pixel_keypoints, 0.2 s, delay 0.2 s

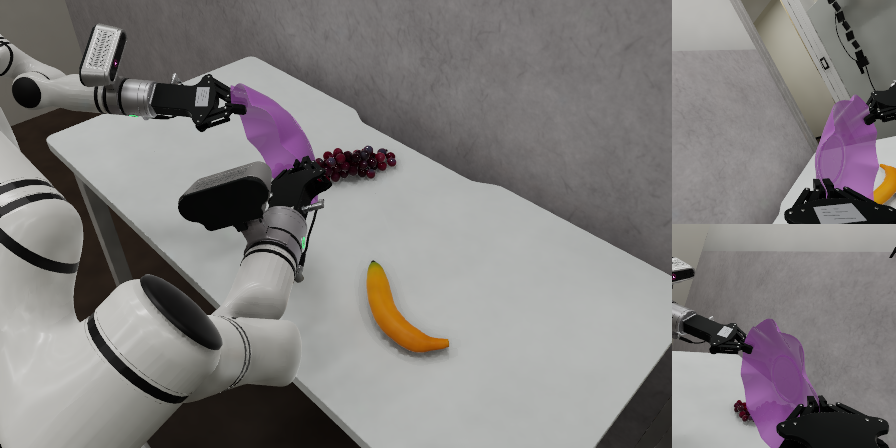R -43 -80 777, 13 -59 80, 91 -24 -33, 5. L -146 -182 894, 99 10 -7, -12 93 -35, 5. Camera 737, 0 -74 -67

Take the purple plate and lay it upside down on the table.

R452489500463416499476410501 L331314500404344496408307503
